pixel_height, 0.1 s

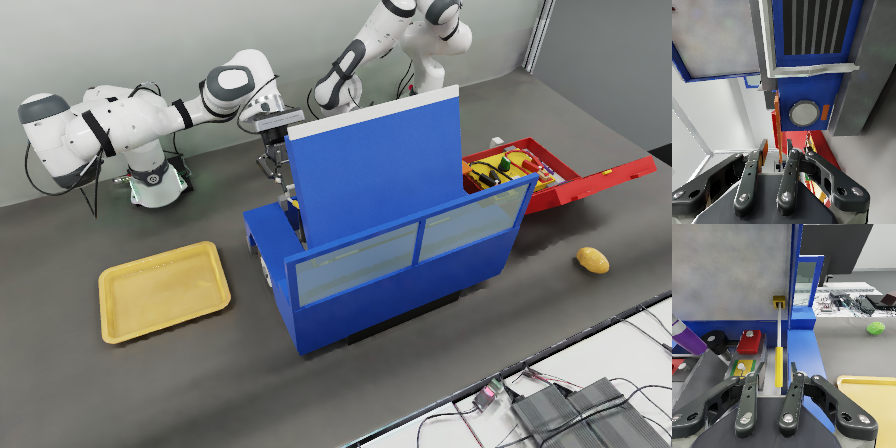R -112 770 894, 32 66 -68, -91 0 -42, 42. L 222 889 1232, 73 0 -68, 0 100 0, 32. Camera 1077, 0 71 70, 100 0 0

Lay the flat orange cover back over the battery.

R293185306500500500501 L407144187500499500501
